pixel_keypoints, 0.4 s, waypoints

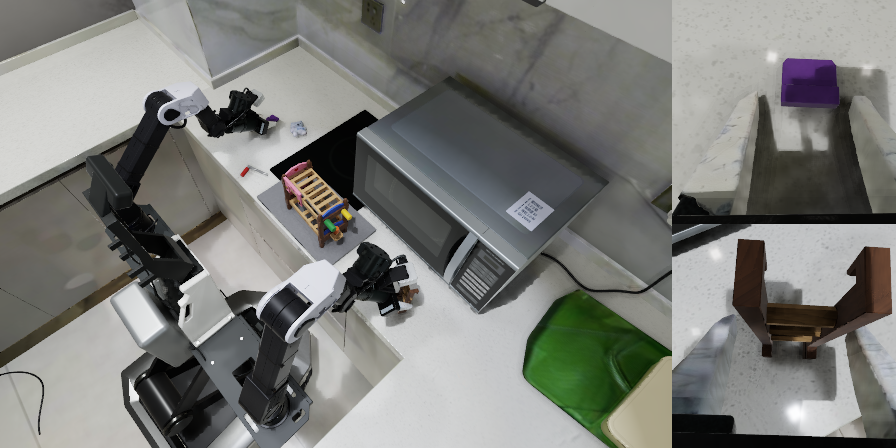R 166 172 962, 74 21 63, 20 83 -52, 69. L -242 -363 1373, 50 -28 82, 80 51 -32, 54. Camera 989, 0 -53 -85

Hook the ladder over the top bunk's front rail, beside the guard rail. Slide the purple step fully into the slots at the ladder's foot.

R536596502563577504574631501 L410349507442354506425339508
